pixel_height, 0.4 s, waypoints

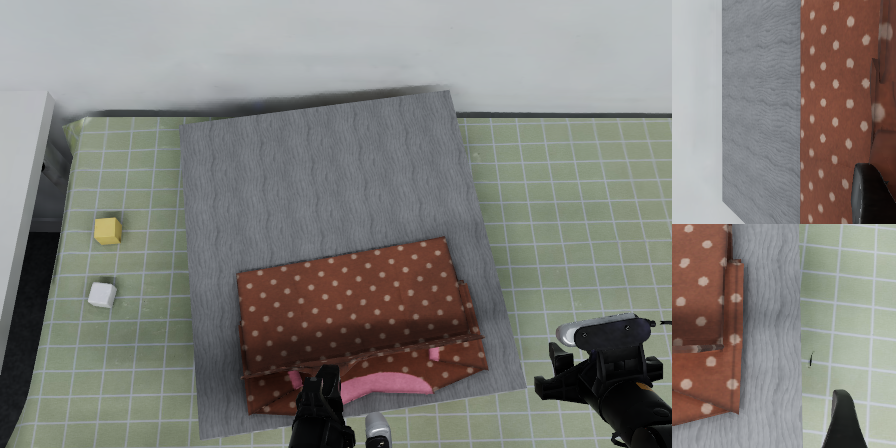R 298 788 151, -9 80 59, 99 0 16, 43. L -7 807 117, 16 53 83, 8 83 -55, 11. Camera 1005, 0 93 38, 100 0 0

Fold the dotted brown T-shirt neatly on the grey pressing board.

R574350216500499500501 L332389179500500499489
